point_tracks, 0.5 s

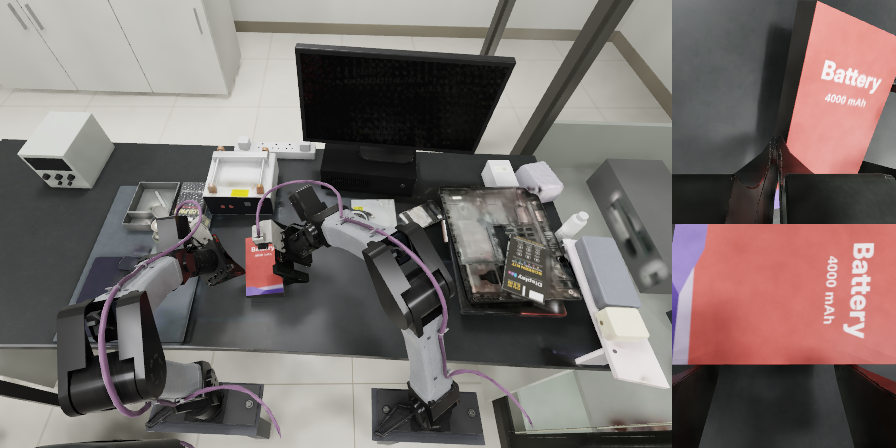R -129 106 876, -72 46 52, -14 -83 55, 86. L -239 113 862, 36 -1 93, 78 -54 -31, 0. Camera 834, 1 -56 -83
0: (317.7, 245.4, 0.814)
1: (286.0, 285.5, 0.847)
2: (283.5, 247.8, 0.905)
10: (205.2, 277.0, 0.751)
11: (242.4, 267.6, 0.859)
12: (236.8, 271.6, 0.866)

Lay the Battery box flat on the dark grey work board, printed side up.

0: (281.0, 253.2, 0.793)
1: (247.5, 293.2, 0.822)
2: (248.9, 254.2, 0.883)
10: (173.0, 279.6, 0.748)
11: (218.6, 269.7, 0.850)
12: (213.5, 273.2, 0.859)
